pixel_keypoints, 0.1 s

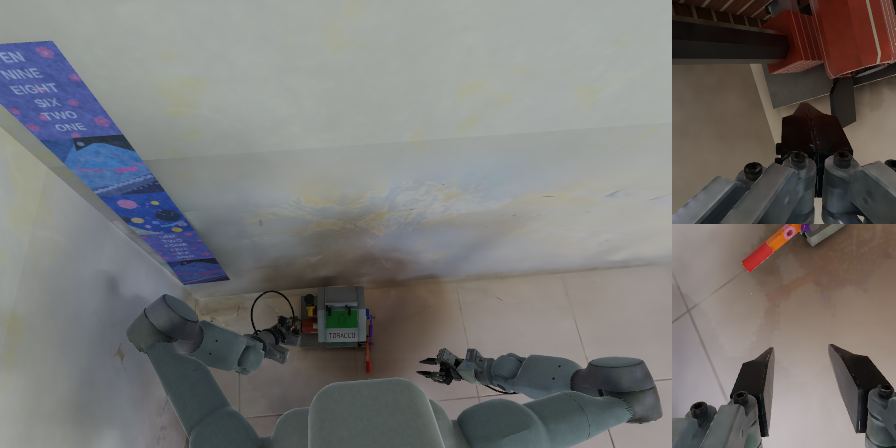R 275 464 1396, -70 18 69, 40 -71 58, 35. L -136 322 1483, 39 -17 90, -22 94 27, 0. Camera 1572, -1 -41 -91

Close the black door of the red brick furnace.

R624722498589736496594707500 L442650501459637501461630501
